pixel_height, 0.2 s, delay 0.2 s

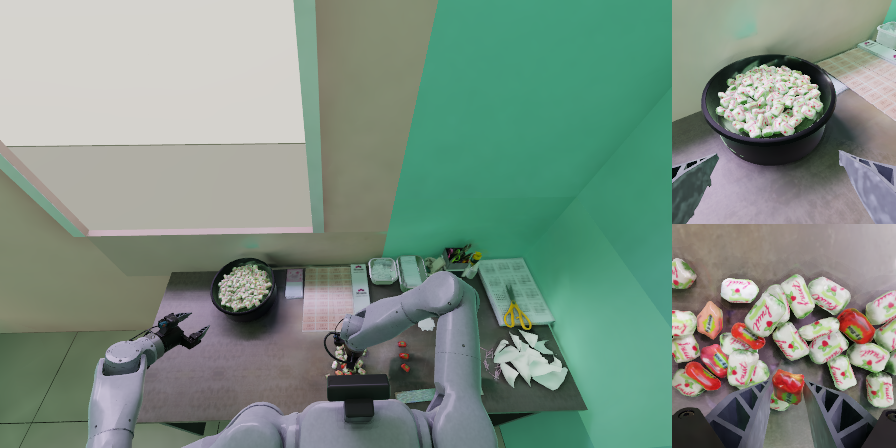R 70 1175 342, 0 100 0, 27 0 96, 18. L -457 1018 405, 40 58 71, 87 2 -49, 83. Camera 1220, 0 77 63, 100 -1 0

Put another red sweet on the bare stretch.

R353355051500500500482
